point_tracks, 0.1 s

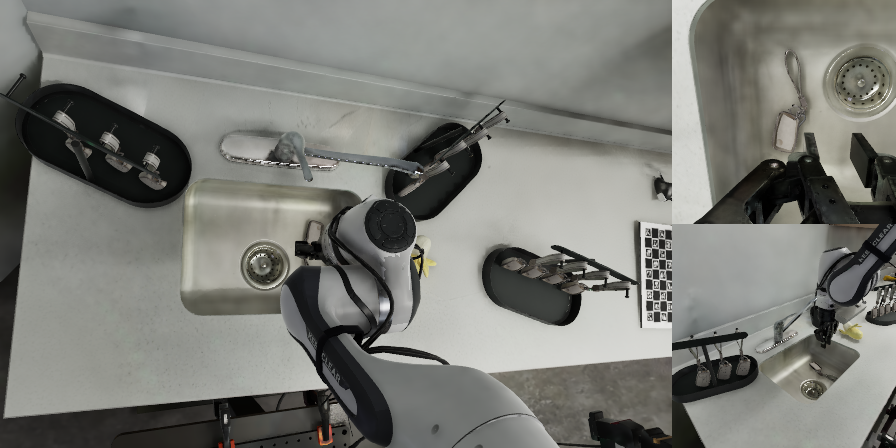R -31 61 855, -29 17 94, -96 -7 -28, 30. Camera 1018, 36 -16 -92
0: (337.9, 247.2, 0.742)
1: (332.5, 255.2, 0.862)
2: (308.0, 254.0, 0.848)

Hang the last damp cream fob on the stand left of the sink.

0: (331.0, 247.0, 0.831)
1: (328.6, 254.2, 0.951)
2: (306.2, 254.9, 0.938)
